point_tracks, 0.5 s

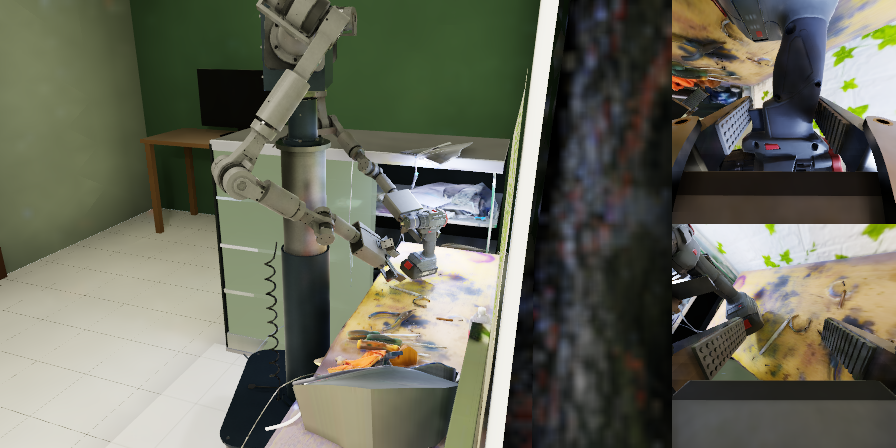R 183 124 1475, 67 45 59, 12 72 -68, 78. L 288 39 1601, 46 67 -58, 87 -21 44, 63. Base. Camera 757, 0 -94 -34
0: (373.5, 249.4, 1.404)
1: (396.4, 254.1, 1.508)
2: (403.4, 280.7, 1.441)
10: (407.7, 211.3, 1.671)
11: (438.9, 233.6, 1.619)
12: (417.8, 239.6, 1.583)
base: (0.000, 0.000, 0.000)

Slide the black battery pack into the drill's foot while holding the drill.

0: (373.7, 247.1, 1.401)
1: (396.6, 251.6, 1.506)
2: (403.7, 278.8, 1.437)
10: (402.4, 212.6, 1.698)
11: (430.5, 233.5, 1.639)
12: (420.7, 237.1, 1.618)
